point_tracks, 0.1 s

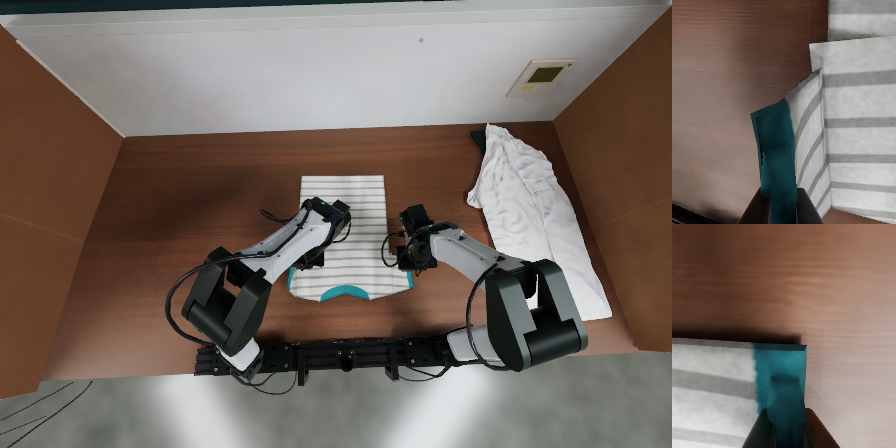R 218 120 797, 2 38 93, 100 -5 0, 11. L -113 105 724, -44 44 79, 90 19 39, 11. Camera 804, -1 -37 -93
0: (420.0, 253.2, 0.686)
1: (403.8, 264.6, 0.797)
2: (414.2, 264.1, 0.797)
10: (310.2, 246.5, 0.630)
11: (299.7, 263.6, 0.730)
12: (288.6, 262.1, 0.718)

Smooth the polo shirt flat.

0: (420.0, 253.2, 0.686)
1: (405.7, 264.5, 0.797)
2: (412.4, 264.2, 0.797)
10: (329.4, 246.0, 0.655)
11: (309.3, 260.4, 0.748)
12: (303.0, 259.5, 0.738)
